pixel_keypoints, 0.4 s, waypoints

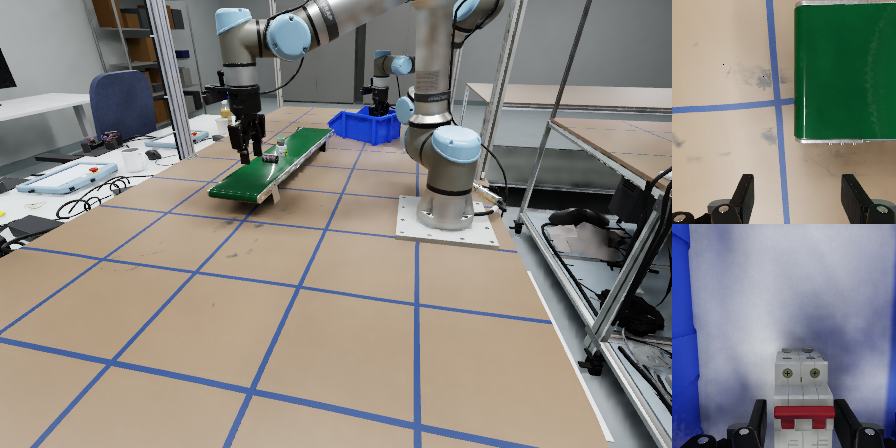R 208 -489 1645, 0 87 49, 68 -36 64, 51. L -217 -172 865, 0 87 49, 26 -47 84, 64. Camera 458, 0 -87 -49

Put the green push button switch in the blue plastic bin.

R538284486531325484541321490 L411329500423395496410408504
